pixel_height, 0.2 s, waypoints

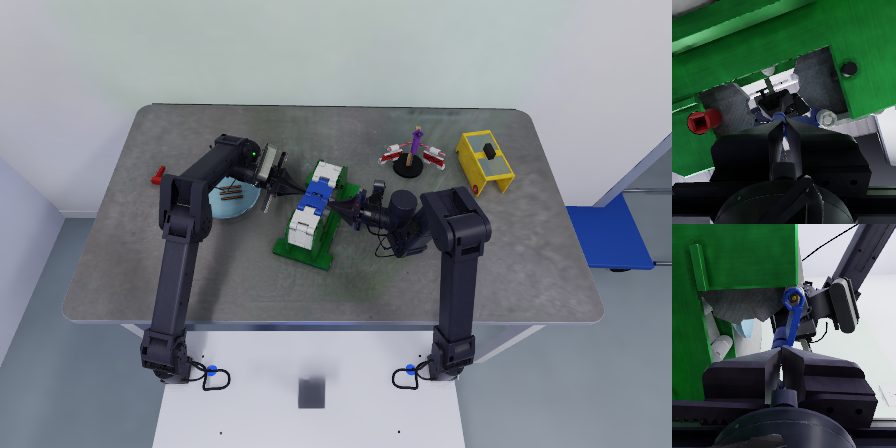R 7 809 554, -95 -1 31, 2 -100 3, 0. L -73 812 594, 94 25 -23, 31 -34 89, 0. Camera 928, 2 85 52, 100 -2 0

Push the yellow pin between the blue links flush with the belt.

R332204117499502500500 L303191119501500498500
